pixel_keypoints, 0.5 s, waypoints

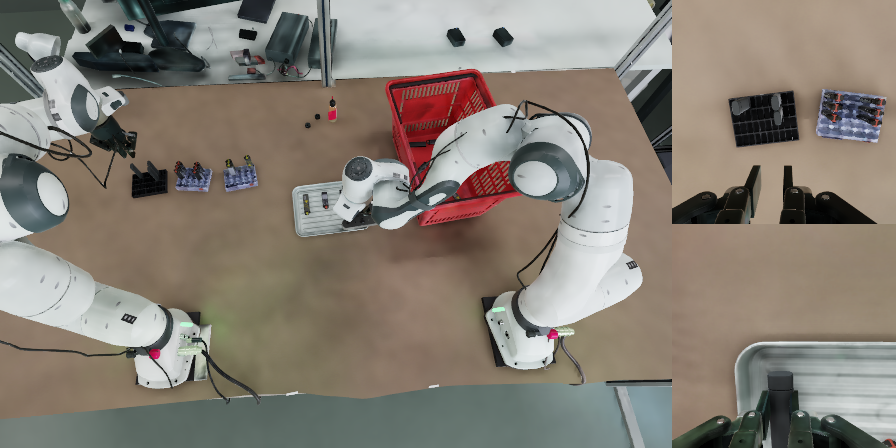R 73 -33 1260, 3 31 95, -99 16 -2, 20. L -650 -220 1148, 1 41 91, 100 -7 2, 22. Camera 1166, -1 -41 -91

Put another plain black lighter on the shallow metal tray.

R521468503523485503517486504 L271358500299394500289396500
